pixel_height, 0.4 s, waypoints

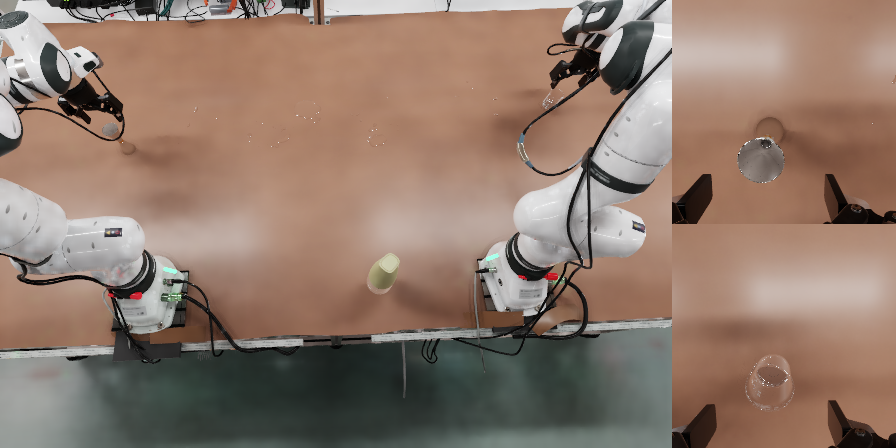R 754 1013 860, 1 100 -1, 100 -1 6, 89. L -677 955 680, 1 100 0, 100 -1 7, 89. Camera 1113, 0 94 35, 100 0 0

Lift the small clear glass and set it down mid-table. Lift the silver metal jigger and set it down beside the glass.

R554098042501500501501 L113133100501501501500
